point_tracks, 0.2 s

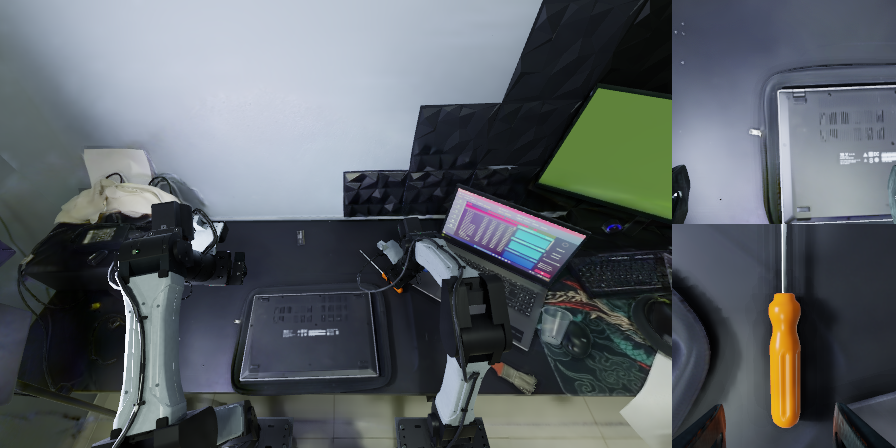R 189 169 897, -12 50 86, 80 -46 38, 53. L -259 107 654, 6 24 97, 100 -2 -5, 98. Camera 852, -3 -66 -75
0: (409.9, 263.5, 0.795)
1: (388.2, 284.7, 0.884)
2: (405.2, 272.3, 0.911)
10: (193.4, 265.9, 0.538)
11: (247.4, 270.9, 0.651)
12: (196.5, 271.6, 0.657)

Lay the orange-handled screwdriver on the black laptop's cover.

0: (407.9, 265.6, 0.812)
1: (387.0, 285.9, 0.902)
2: (403.4, 273.8, 0.929)
